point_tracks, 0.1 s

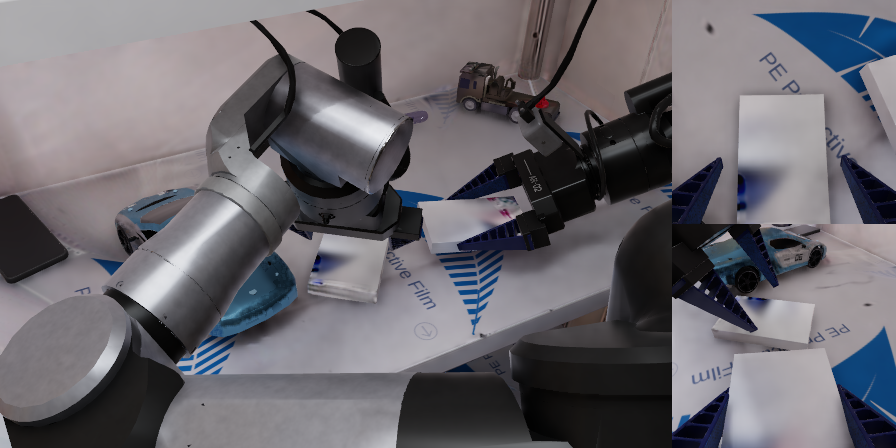R 146 -4 812, -93 32 21, -4 -63 77, 81. L 17 16 790, 11 30 95, 98 12 -15, 96. Camera 553, 0 -78 -63
0: (559.0, 187.7, 0.787)
1: (466.9, 248.8, 0.773)
2: (451.4, 195.5, 0.851)
10: (340.5, 203.5, 0.676)
11: (400.6, 243.9, 0.781)
12: (302.3, 231.4, 0.799)

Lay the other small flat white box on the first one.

0: (559.0, 187.9, 0.787)
1: (465.7, 245.0, 0.778)
2: (452.3, 198.6, 0.845)
10: (343.0, 207.1, 0.666)
11: (405.6, 241.6, 0.772)
12: (304.2, 235.1, 0.789)
